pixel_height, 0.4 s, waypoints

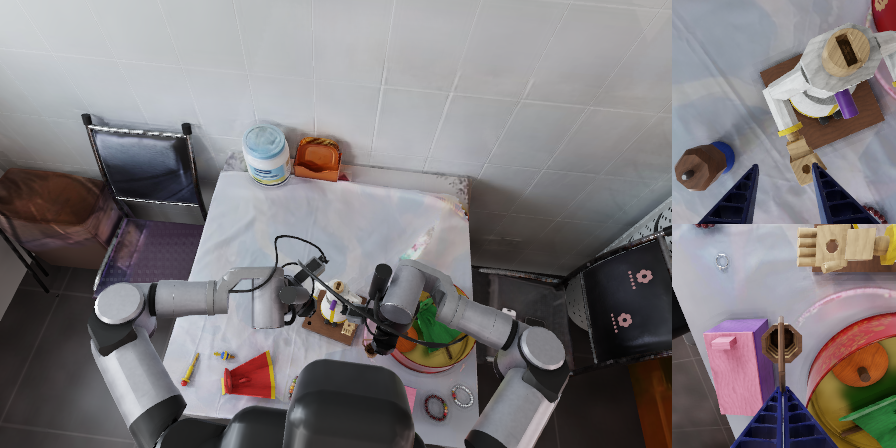R 143 1076 257, -12 98 -15, 33 18 93, 4. L -57 1064 378, 25 90 35, 73 6 -68, 41. Camera 1264, 2 87 49, 100 -2 0

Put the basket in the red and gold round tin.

R399332206499503504497 L314303197505486493491
